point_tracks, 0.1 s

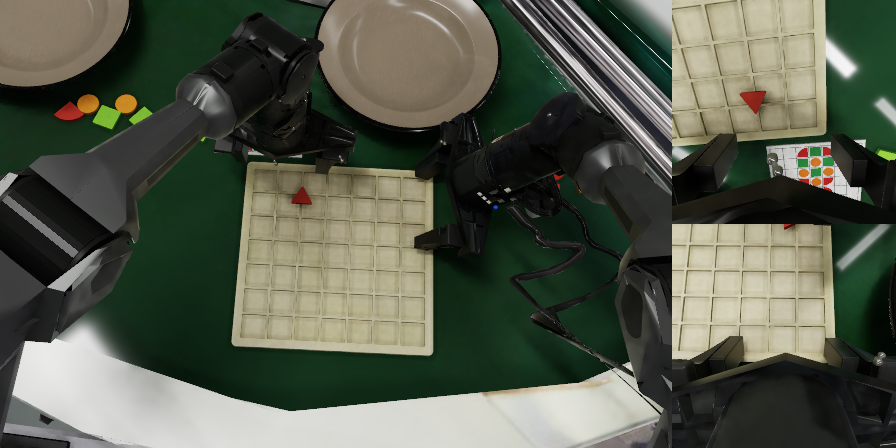R 105 -22 922, -55 29 78, 3 -93 36, 76. L -62 -76 910, -1 31 95, -99 -14 3, 80. Camera 865, 5 -36 -93
0: (500.5, 169.7, 0.828)
1: (427.2, 244.2, 0.905)
2: (426.2, 167.7, 0.939)
10: (275.1, 110.1, 0.796)
11: (238.4, 151.3, 0.911)
12: (324.7, 163.1, 0.908)

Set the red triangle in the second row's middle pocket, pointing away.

0: (497.9, 179.2, 0.841)
1: (427.3, 255.4, 0.914)
2: (425.8, 180.8, 0.953)
10: (277.8, 110.8, 0.796)
11: (240.8, 152.0, 0.911)
12: (327.6, 162.7, 0.908)
